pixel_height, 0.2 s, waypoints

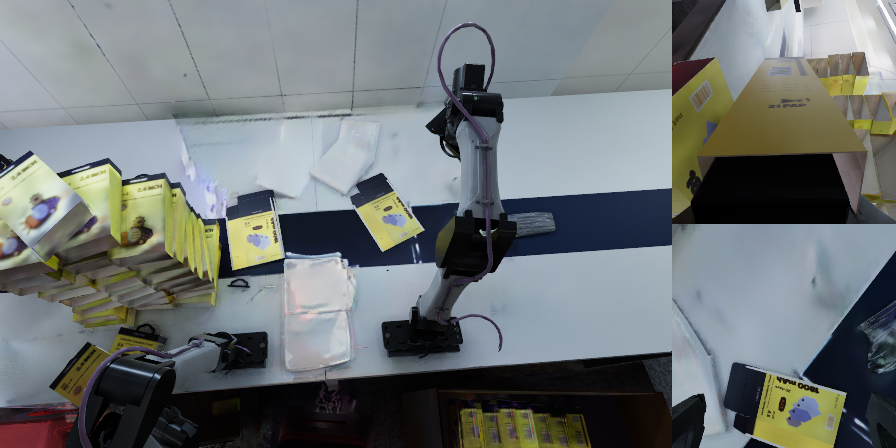R 282 669 568, 20 88 43, 65 21 -73, 81. L -472 846 6, -92 15 37, -9 -98 17, 44. Camera 968, -1 89 46, 100 1 0

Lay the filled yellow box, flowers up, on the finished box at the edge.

R454143298500500500501 L128391118516499499486
